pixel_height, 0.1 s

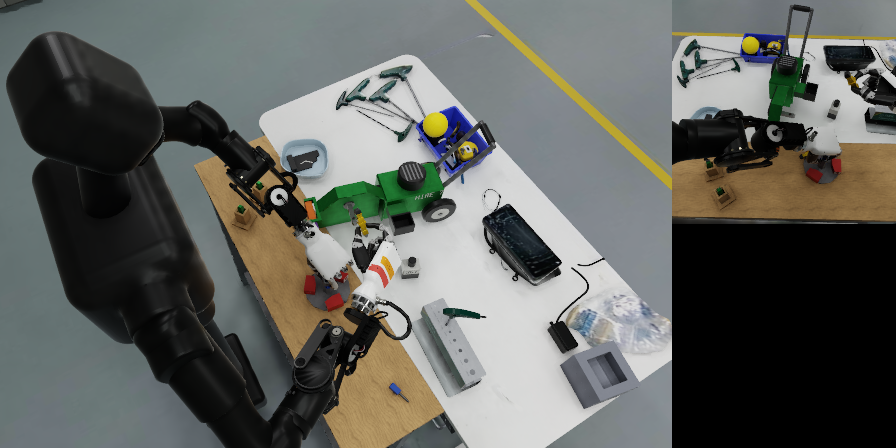R 56 962 554, -42 -22 88, 91 -11 40, 11, tips -40 132 183, -45 168 202, -47 126 145, -65 132 133, -87 137 128. L -23 1213 537, -7 96 -27, 70 -14 -70, 24, tips 36 108 196, 39 168 208, 41 119 149, 61 124 139, 84 127 136. Camera 1270, 0 86 50, 100 0 0

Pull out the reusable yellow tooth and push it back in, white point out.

R361242282491502498489t500500500i500500500 L326282060500488500476i500500500r500500500
